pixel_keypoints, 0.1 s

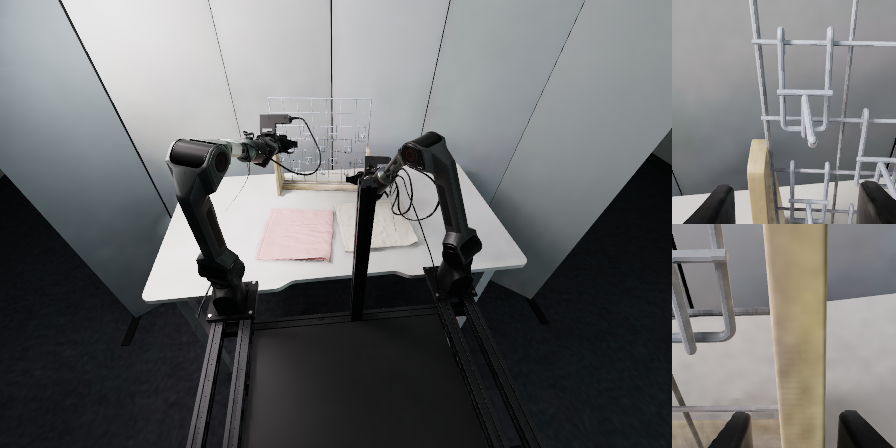R 118 -187 1184, 0 -34 94, 100 3 1, 30. L -206 -279 1030, -4 -38 92, 100 -2 3, 43. Camera 780, 0 -72 -70

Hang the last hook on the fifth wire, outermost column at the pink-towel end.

R534443480526433483537432482 L424400457447384452423381456
